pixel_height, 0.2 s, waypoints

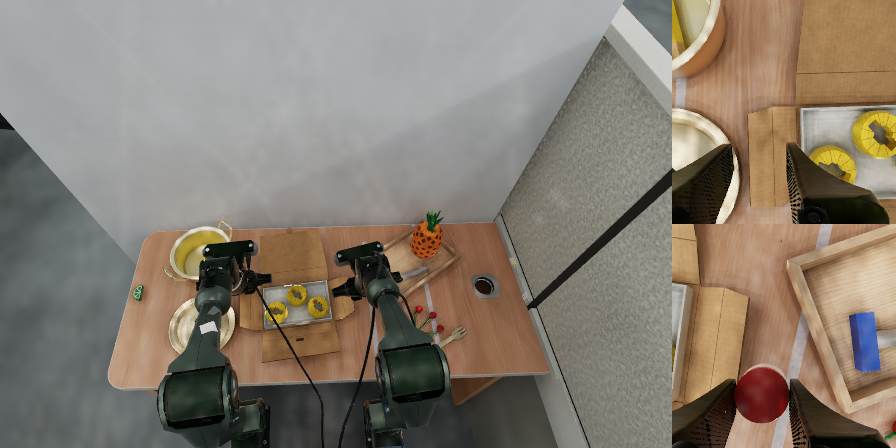R 71 913 416, -4 97 24, 96 -3 27, 31. L -232 876 410, -4 95 32, 99 0 12, 34. Camera 1001, 0 83 56, 100 0 0

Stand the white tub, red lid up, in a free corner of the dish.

R348284088504506500490 L241286124500500500499
